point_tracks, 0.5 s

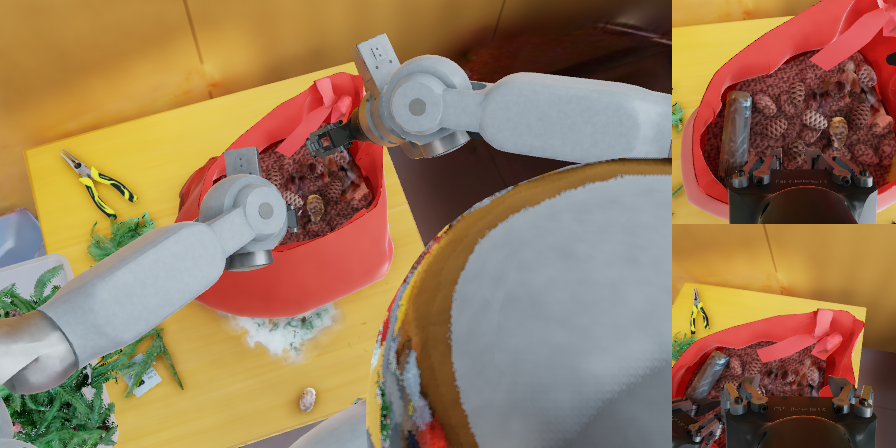R -4 -124 1161, -34 3 94, 85 -43 32, 81. L -94 0 1220, 4 2 100, 99 -14 -4, 29. Camera 1289, 0 -37 -93
0: (365.3, 124.2, 1.048)
1: (302.8, 150.5, 1.145)
2: (363.3, 122.6, 1.177)
10: (262.2, 222.7, 1.100)
11: (289.2, 221.9, 1.219)
12: (256.6, 226.5, 1.221)

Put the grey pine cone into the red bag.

0: (365.4, 123.9, 1.048)
1: (302.8, 150.3, 1.145)
2: (363.6, 122.1, 1.177)
10: (258.3, 214.6, 1.029)
11: (287.4, 214.6, 1.148)
12: (252.6, 219.4, 1.150)
